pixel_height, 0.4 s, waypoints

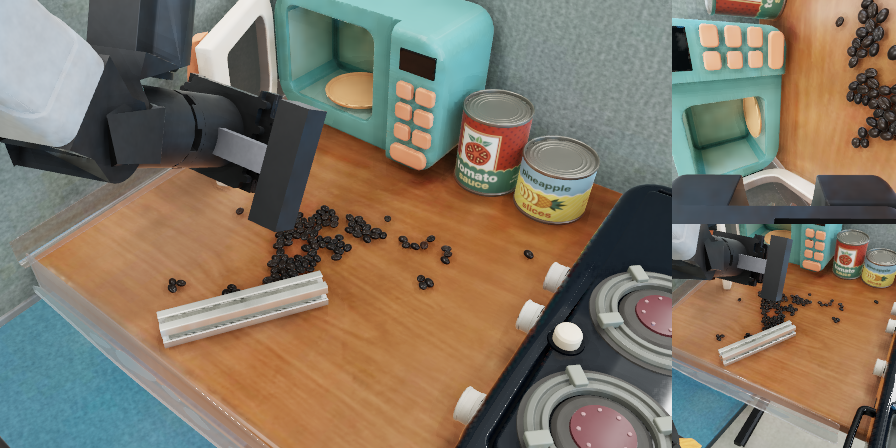R -93 320 529, 48 50 72, -29 87 -41, 13. Camera 393, 0 65 76, 100 1 0

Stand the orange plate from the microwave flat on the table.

R269123070500504500499
